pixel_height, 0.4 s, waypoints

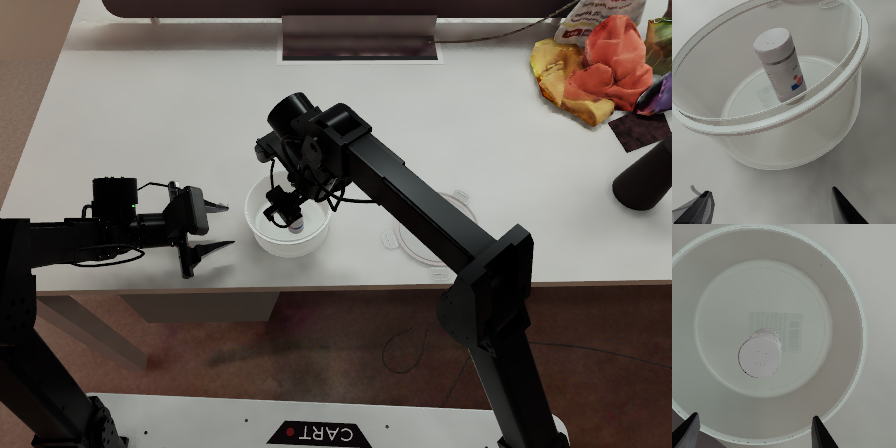R -39 666 422, -20 95 22, 77 1 64, 58. L -188 737 413, 84 43 32, 24 24 -94, 61. Camera 793, 2 87 49, 100 -2 0

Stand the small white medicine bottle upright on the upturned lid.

R297216048502500499486 L223226056500500500499
